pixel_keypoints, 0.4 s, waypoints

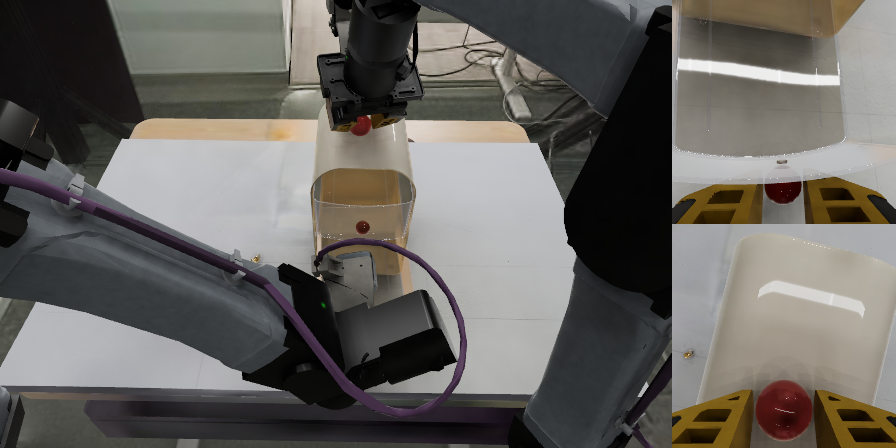R 29 -125 569, -8 33 94, 98 -15 13, 27. L 38 131 575, 21 3 98, 97 -16 -21, 16. Camera 559, 0 -68 -73

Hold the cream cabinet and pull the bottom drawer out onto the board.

R538250503515350506532347500 L500836314534773356516775351
